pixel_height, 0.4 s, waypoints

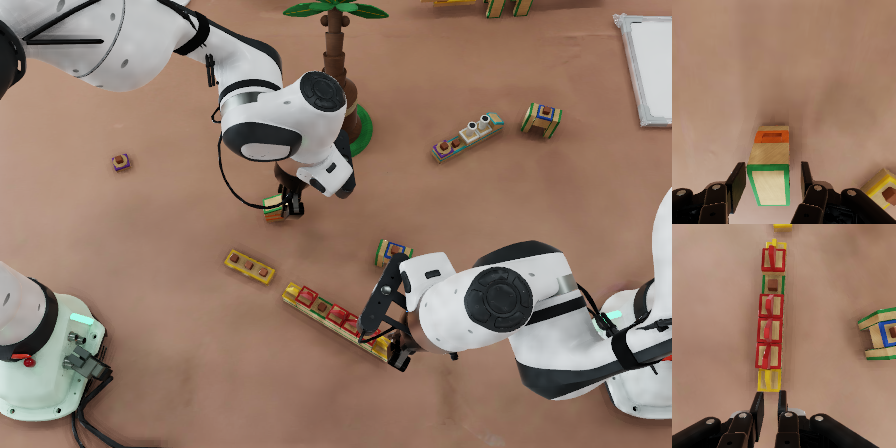R 83 916 205, -23 97 13, 47 -1 89, 17. L -117 994 478, -25 97 -4, 13 0 -99, 50. Camera 1048, -2 92 40, 100 2 0

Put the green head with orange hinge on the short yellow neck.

R398333132500500500499 L287204041501498501499
